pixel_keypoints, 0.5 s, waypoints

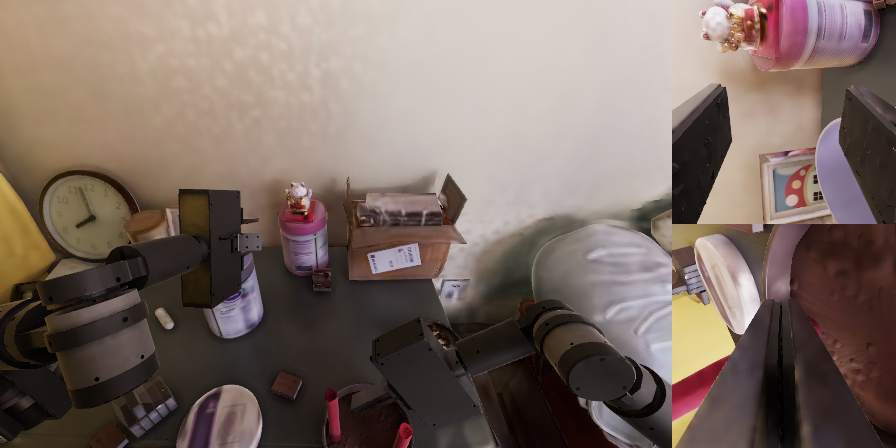R 39 284 464, -79 53 31, 60 77 22, 0. L -159 18 533, 15 -10 98, -2 99 10, 42. Base. Camera 583, 0 -83 -56

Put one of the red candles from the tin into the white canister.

R591724500 L399583502441626449445578501
